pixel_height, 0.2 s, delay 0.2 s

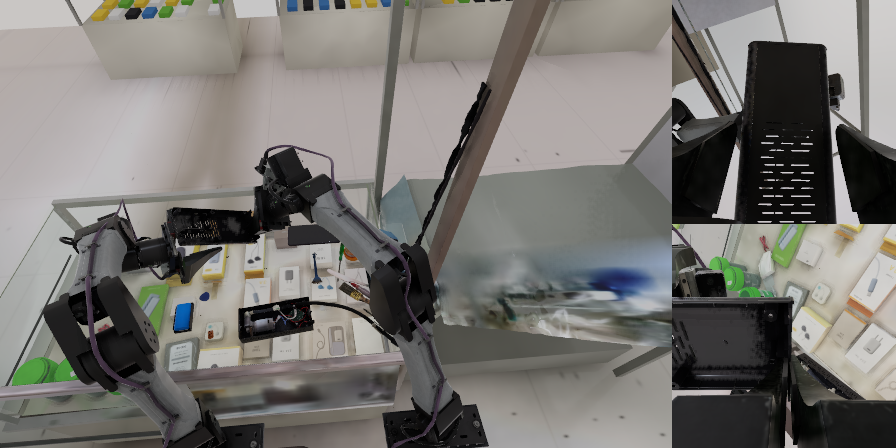R -207 643 512, -76 61 24, 64 61 47, 2. L -290 606 473, 83 29 47, -40 -27 87, 87. Camera 861, -1 77 63, 100 2 0

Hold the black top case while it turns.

R253231218499500500498 L210233260503504500500
